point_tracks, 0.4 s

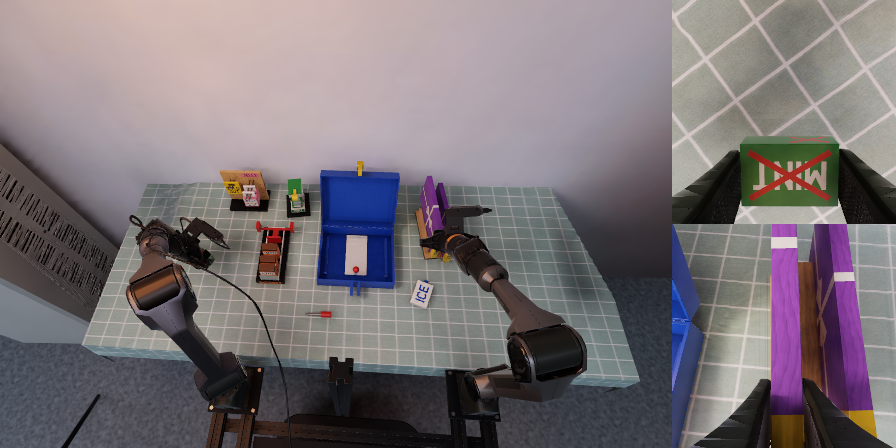R 282 31 1019, -2 -14 99, 100 -6 1, 14. L -384 94 1096, 18 31 93, 79 52 -32, 48. Camera 1053, -2 -50 -86
0: (455.8, 244.3, 0.901)
1: (434.6, 235.9, 1.019)
2: (447.2, 235.2, 1.020)
10: (179.5, 245.8, 0.984)
11: (210.9, 263.0, 1.085)
12: (195.1, 250.1, 1.107)

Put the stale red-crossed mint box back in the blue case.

0: (455.1, 244.5, 0.906)
1: (436.8, 236.8, 1.025)
2: (444.1, 236.3, 1.025)
10: (186.8, 243.9, 0.974)
11: (217.1, 261.1, 1.076)
12: (202.6, 248.9, 1.096)
